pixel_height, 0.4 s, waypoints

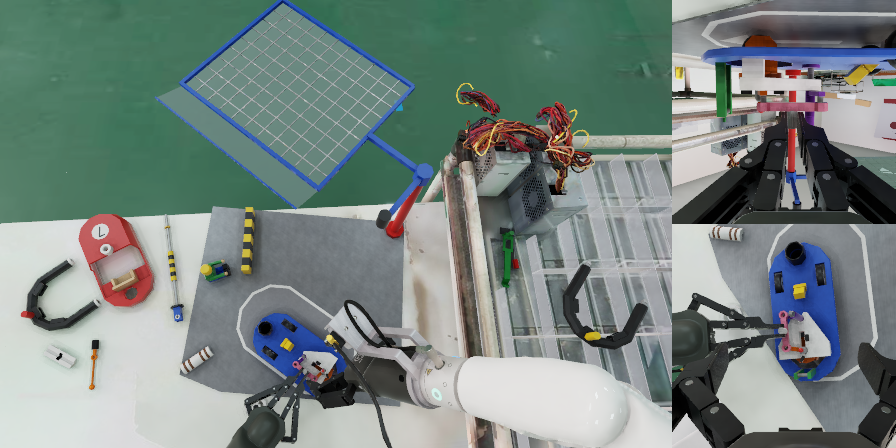R 13 736 21, -52 85 12, 62 28 73, 100. L -34 839 -4, 54 33 77, -82 1 57, 8. Camera 918, 4 94 34, 100 -4 0

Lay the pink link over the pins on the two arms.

R327360181500500500501 L303376073500499501492
